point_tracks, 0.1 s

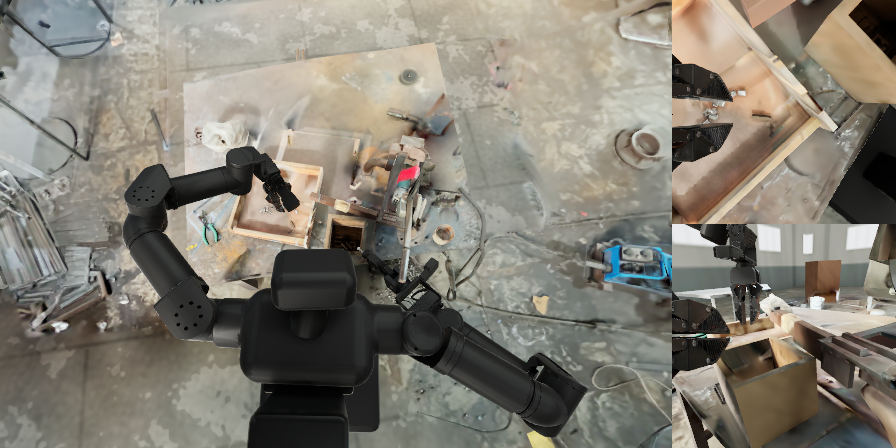R 103 103 1071, -63 -54 55, 25 53 81, 5. L -187 -66 1201, 8 42 90, -79 58 -20, 26. Camera 1254, 1 -30 -95
0: (393.7, 278.6, 1.004)
1: (366.6, 253.6, 1.060)
2: (367.8, 257.1, 1.081)
10: (277.4, 189.5, 1.093)
11: (280.3, 209.8, 1.197)
12: (290.4, 202.8, 1.206)

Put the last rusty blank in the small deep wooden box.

0: (402.9, 280.6, 0.995)
1: (375.5, 257.3, 1.063)
2: (376.8, 260.4, 1.078)
10: (278.1, 191.5, 1.098)
11: (280.9, 211.2, 1.202)
12: (291.0, 204.2, 1.211)
